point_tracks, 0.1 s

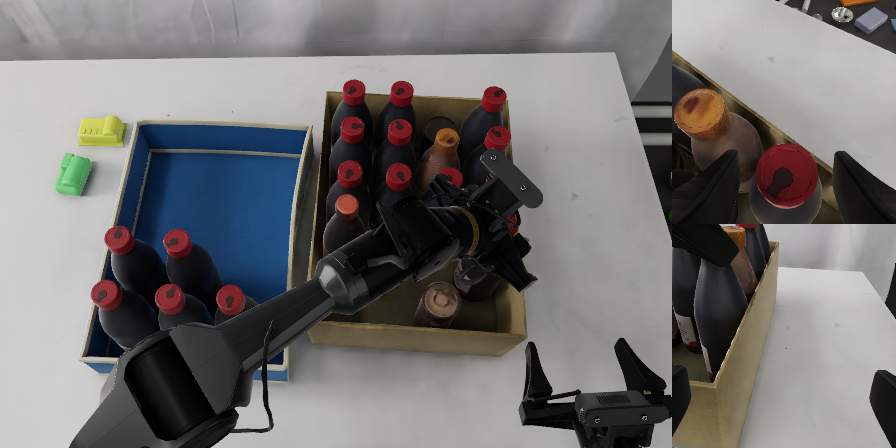R 283 152 711, -4 -74 67, 100 -5 1, 100. L 208 4 751, 60 -4 80, 55 74 -38, 53. Camera 865, 1 -46 -89
0: (613.1, 455.7, 0.631)
1: (526.7, 356.2, 0.710)
2: (628.0, 351.2, 0.712)
10: (461.8, 231.9, 0.655)
11: (523.3, 249.4, 0.737)
12: (484.4, 205.4, 0.765)

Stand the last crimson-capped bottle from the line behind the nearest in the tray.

0: (613.1, 455.7, 0.631)
1: (526.8, 356.1, 0.710)
2: (628.2, 351.1, 0.712)
10: (461.9, 231.8, 0.655)
11: (523.8, 249.5, 0.737)
12: (484.4, 204.9, 0.765)
